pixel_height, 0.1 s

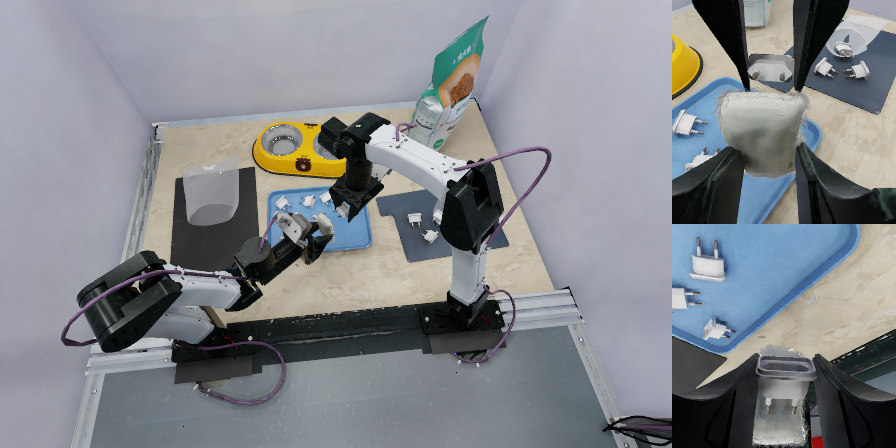R 11 739 449, -3 100 2, 74 4 -67, 39. L -43 749 400, 74 2 68, 68 0 -74, 34. Camera 889, -2 87 49, 100 2 0

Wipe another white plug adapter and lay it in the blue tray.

R342219131494500503461 L324231140500500500466
